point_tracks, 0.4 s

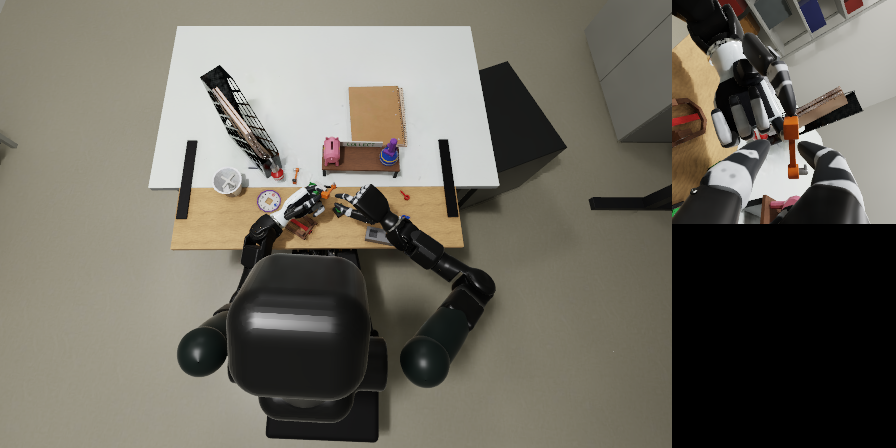R -1 -69 984, -91 -28 30, 2 -77 -64, 20, tips 7 52 210, 13 88 202, -3 55 138, -25 64 135, -47 75 136. L -41 -86 990, 69 -31 -66, 35 -65 67, 11, tips 9 61 194, 17 126 184, 25 88 133, 47 96 126, 69 107 120. Camera 1120, 1 -32 -95
0: (375.2, 211.0, 0.947)
1: (335.5, 205.5, 0.997)
2: (335.8, 194.1, 0.971)
3: (0.007, 0.052, 0.210)
4: (0.013, 0.088, 0.202)
5: (-0.003, 0.055, 0.138)
6: (-0.025, 0.064, 0.135)
7: (-0.047, 0.075, 0.136)
10: (296.4, 208.4, 1.068)
11: (323.8, 191.2, 1.000)
12: (319.8, 197.6, 0.979)
13: (0.009, 0.061, 0.194)
14: (0.017, 0.126, 0.184)
15: (0.025, 0.088, 0.133)
16: (0.047, 0.096, 0.126)
17: (0.069, 0.107, 0.120)

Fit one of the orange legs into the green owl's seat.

0: (374.8, 211.0, 0.948)
1: (335.2, 206.8, 1.001)
2: (335.5, 192.7, 0.969)
10: (296.9, 209.6, 1.067)
11: (324.5, 193.1, 0.998)
12: (322.0, 197.1, 0.984)
